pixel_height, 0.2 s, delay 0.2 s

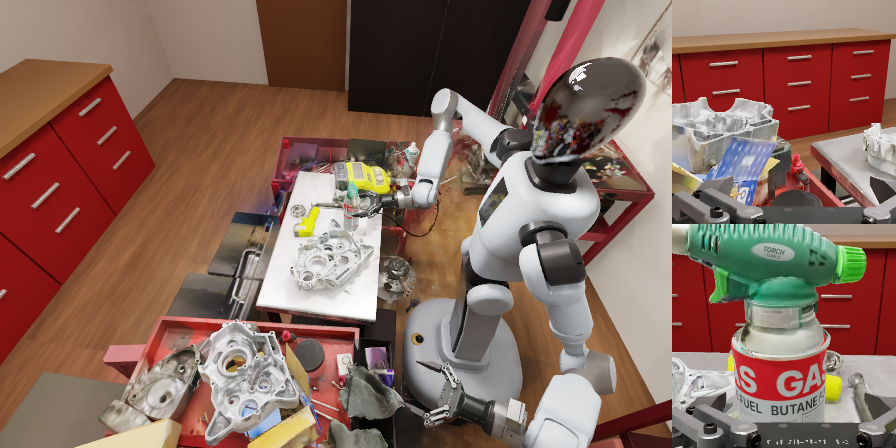R 67 992 963, -96 27 5, 6 2 100, 101. L 173 844 246, -83 27 48, 50 1 87, 102. Camera 1100, 0 75 66, 100 0 0

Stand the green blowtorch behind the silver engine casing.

R351207113497525480501
